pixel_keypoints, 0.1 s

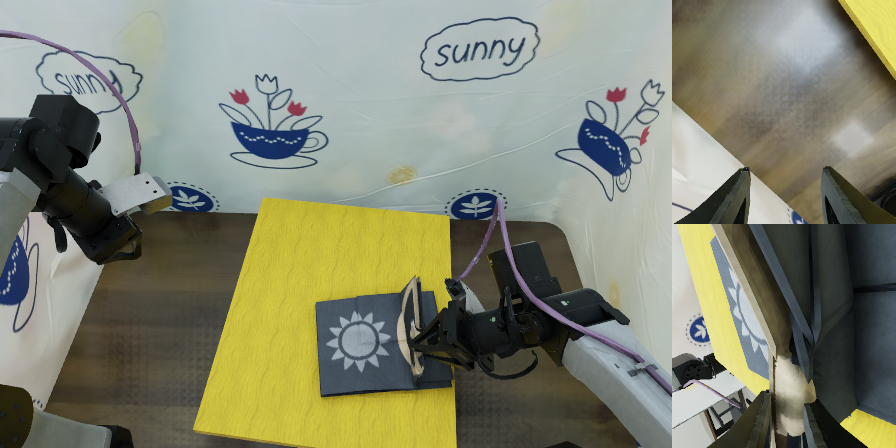R 129 184 663, -73 34 59, 66 57 49, 14. L -308 29 649, 8 43 90, 67 64 -36, 36. Camera 807, 0 -60 -80

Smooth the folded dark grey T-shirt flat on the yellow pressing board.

R657663518572675482576684475 L243473500302550499281510501
